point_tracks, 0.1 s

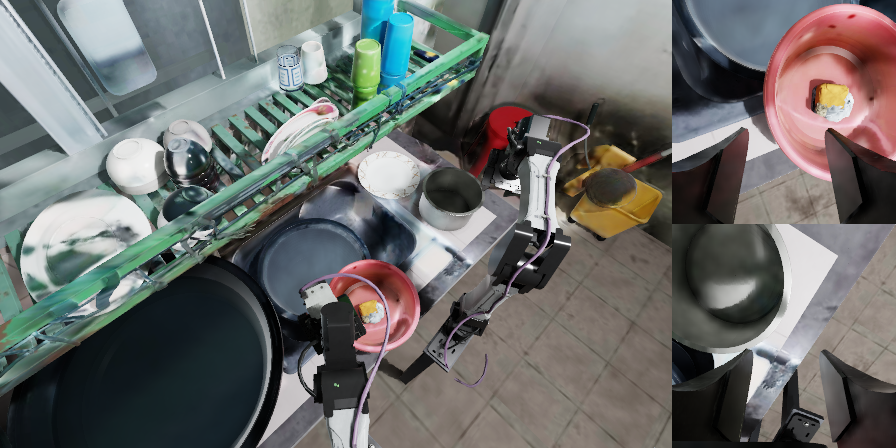R 447 -99 954, 13 7 99, 95 29 -15, 55. L -2 224 782, -14 -27 95, 90 -44 0, 62. Camera 966, 0 -54 -84
0: (511.4, 180.6, 0.835)
1: (481.8, 185.3, 0.959)
2: (509.0, 192.5, 0.948)
10: (343.6, 355.0, 0.668)
11: (351.3, 313.7, 0.782)
12: (319.2, 329.4, 0.782)

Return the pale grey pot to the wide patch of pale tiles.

done
